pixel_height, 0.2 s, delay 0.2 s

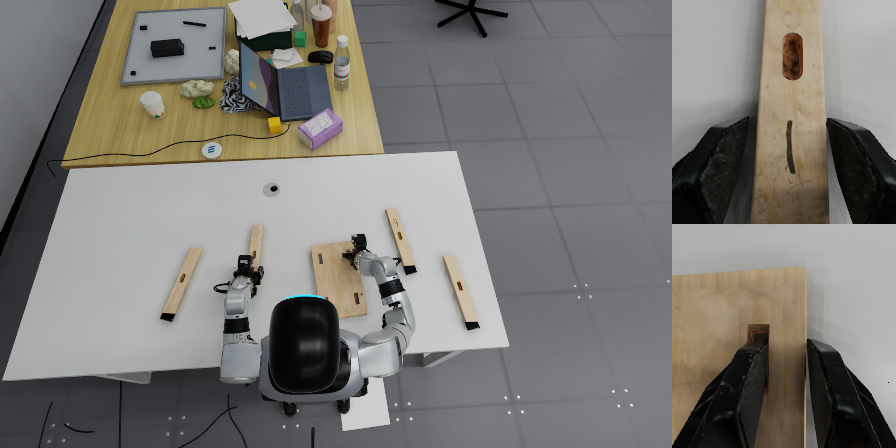R 64 1079 454, -20 82 54, 98 14 15, 21. L -247 1085 406, 1 72 69, 100 -2 0, 46. Camera 1097, 1 89 46, 100 -1 0

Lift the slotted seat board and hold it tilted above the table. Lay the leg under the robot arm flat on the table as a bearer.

R353254017500500500479 L253268013501500500454
